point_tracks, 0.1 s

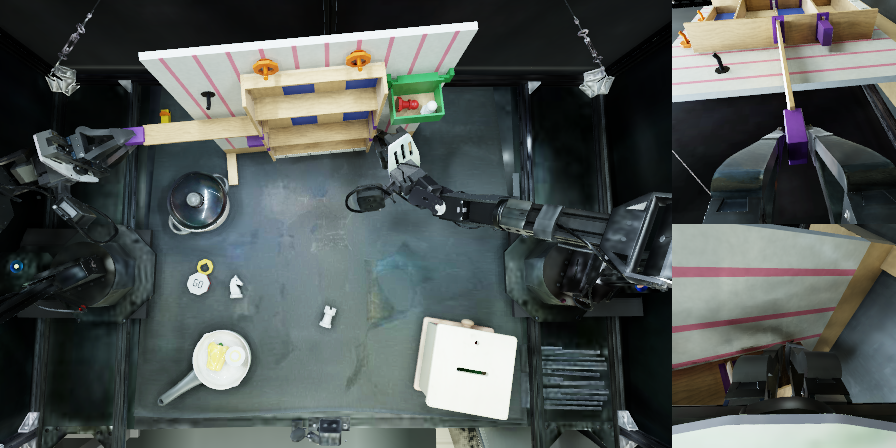R 80 -170 771, -52 -66 54, 25 49 84, 0. L -337 -142 652, 95 -30 10, -7 11 99, 13. Camera 855, 1 -11 -99
0: (416.2, 173.0, 0.706)
1: (376.4, 133.3, 0.763)
2: (378.1, 140.2, 0.779)
10: (57.9, 158.0, 0.641)
11: (136.3, 140.9, 0.669)
12: (127.3, 134.3, 0.636)

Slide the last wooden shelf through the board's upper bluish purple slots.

0: (415.4, 175.1, 0.718)
1: (376.9, 136.6, 0.778)
2: (378.8, 143.4, 0.794)
10: (61.1, 158.1, 0.642)
11: (137.6, 139.8, 0.663)
12: (132.2, 135.6, 0.644)
